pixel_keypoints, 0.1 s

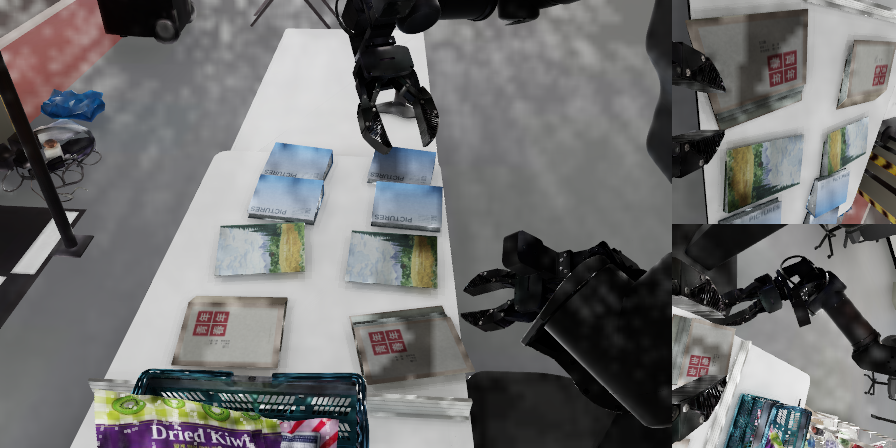R 109 -124 825, 27 94 -21, -94 21 -26, 60. L 227 133 894, -57 28 78, 21 -86 46, 39. Camera 764, 0 -78 -63

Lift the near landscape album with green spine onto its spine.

R548278500595374501546388499 L689584509635584512624618508
